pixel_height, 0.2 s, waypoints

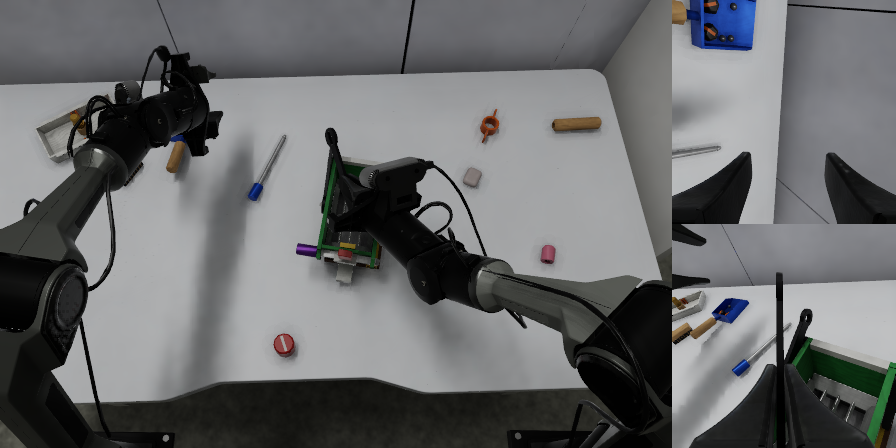R 14 706 371, -52 37 77, 85 32 42, 5. L -200 690 517, 20 65 74, -9 -74 67, 53. Camera 853, -1 92 40, 100 1 0

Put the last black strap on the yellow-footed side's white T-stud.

R349184148500500500495 L221093166520511516501
